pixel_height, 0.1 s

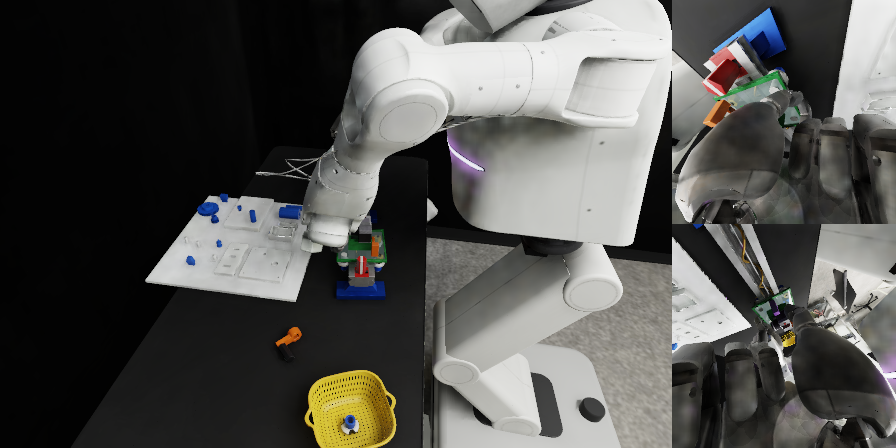R 60 518 887, 11 97 -24, 91 0 41, 46, tips -51 -68 200, -48 -123 200, -24 -78 97, -5 -82 91, 16 -87 80. L -3 646 745, -2 100 7, -33 -7 94, 0, tips -38 91 188, -39 95 188, -25 77 99, -5 79 94, 14 83 85. Camera 733, 0 61 79, 100 0 0

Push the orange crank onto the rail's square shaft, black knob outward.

R360172215500500500502t500500500i500501500r500500500 L337249085499501499500t500500500l500500500
